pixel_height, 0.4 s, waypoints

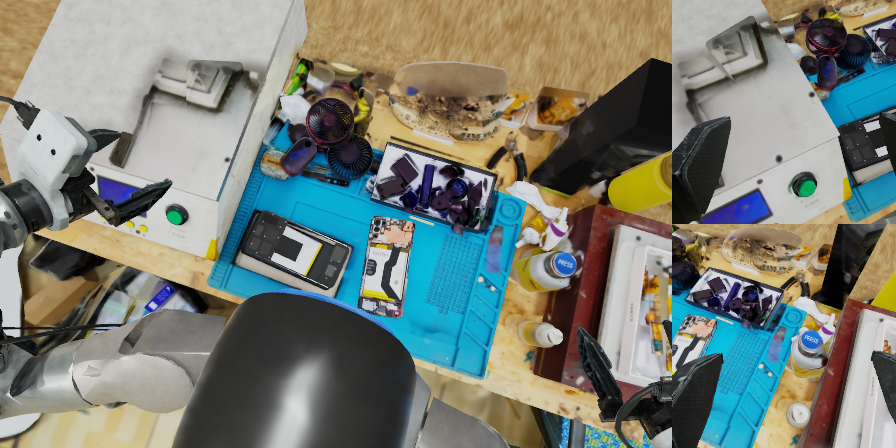R 295 442 -26, -5 58 81, 100 1 6, 82. L -226 460 162, 55 59 58, 72 0 -69, 82. Camera 702, 0 98 19, 100 0 0

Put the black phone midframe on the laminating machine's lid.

R582306233501479508500 L113153248502488499500
